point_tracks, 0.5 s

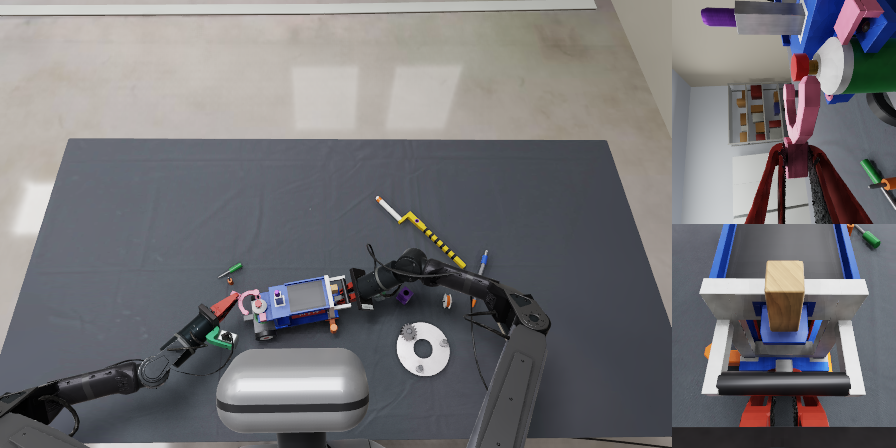R 9 193 1182, -71 43 56, -20 -88 43, 14. L -247 177 1090, 63 -59 51, -15 55 82, 14. Camera 1208, 2 -45 -89
0: (374.2, 281.5, 1.115)
1: (340.7, 304.5, 1.175)
2: (338.0, 292.1, 1.189)
10: (193.6, 333.6, 1.029)
11: (233.3, 300.9, 1.104)
12: (232.7, 294.9, 1.076)

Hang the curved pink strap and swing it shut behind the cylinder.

0: (374.2, 281.5, 1.115)
1: (340.1, 302.0, 1.178)
2: (338.6, 294.6, 1.186)
10: (194.7, 335.3, 1.036)
11: (234.0, 301.1, 1.104)
12: (233.5, 297.7, 1.087)
